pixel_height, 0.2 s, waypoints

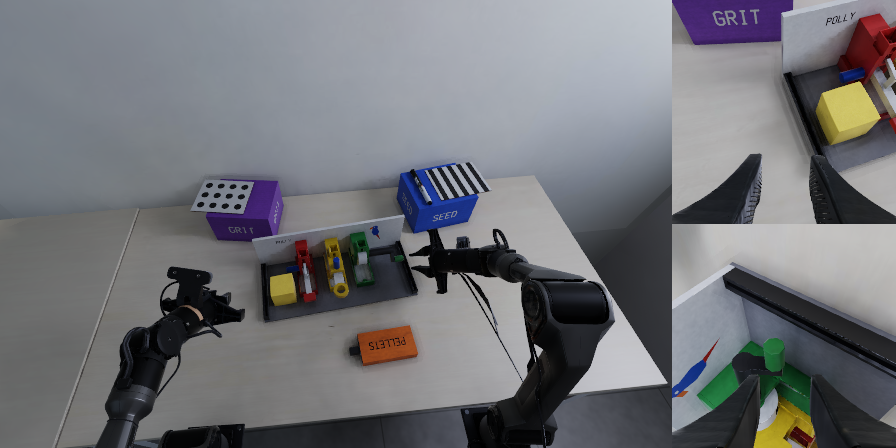R 192 791 488, -61 67 42, 12 60 -79, 29. L -273 669 328, 11 71 70, 99 0 -16, 29. Camera 874, -2 79 62, 100 3 0

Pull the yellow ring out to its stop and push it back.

R416260090502499496501 L219298205500500500501
